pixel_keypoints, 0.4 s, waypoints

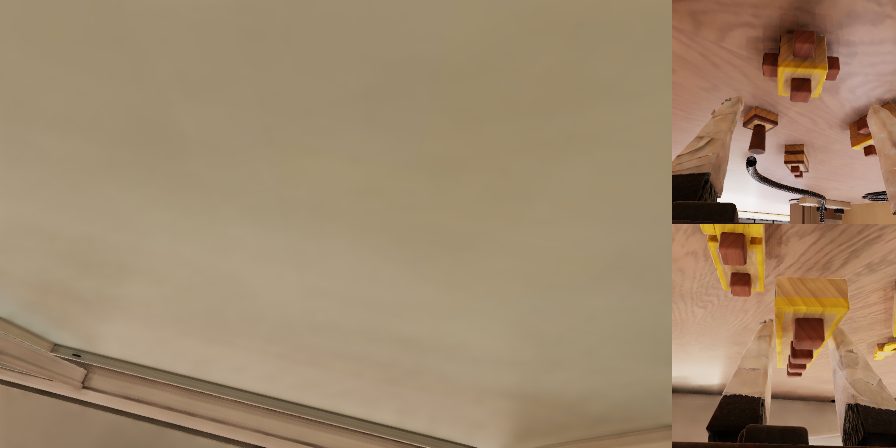R -316 -43 1000, -26 4 96, -87 43 -25, 31. L 457 130 932, 33 35 88, -28 -85 44, 71. Camera 952, 0 -46 -89

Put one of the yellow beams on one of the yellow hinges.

R363456520371459514361464523 L746578500726568501752637499
